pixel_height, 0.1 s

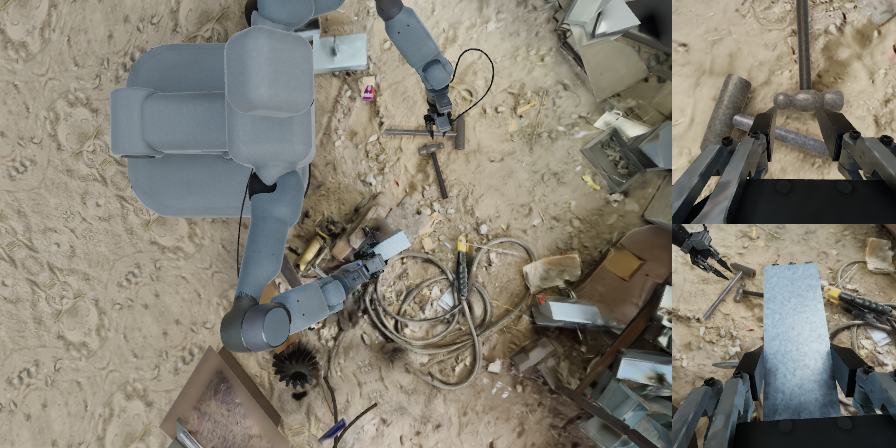R 117 1655 -149, 55 76 33, 50 1 -86, 54. L 332 1935 234, 16 81 -56, -96 -1 -28, 37. Camera 2022, -2 100 -4, 100 2 0

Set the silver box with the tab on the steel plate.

R380259365499498500484 L438137087500500500501
